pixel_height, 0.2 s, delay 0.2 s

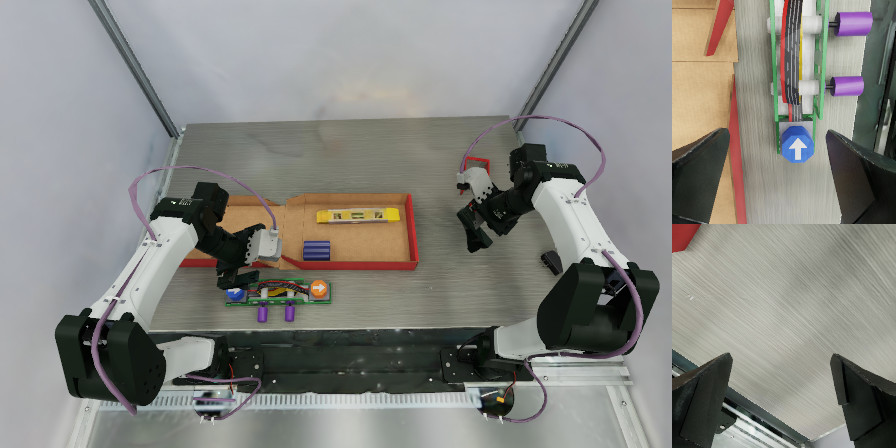R 334 723 389, -28 93 22, 72 6 70, 80. L -208 734 305, 50 87 -3, -1 -3 -100, 80. Camera 853, -1 87 50, 100 2 0

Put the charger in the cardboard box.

R510240125497513497501 L269275117501496492501
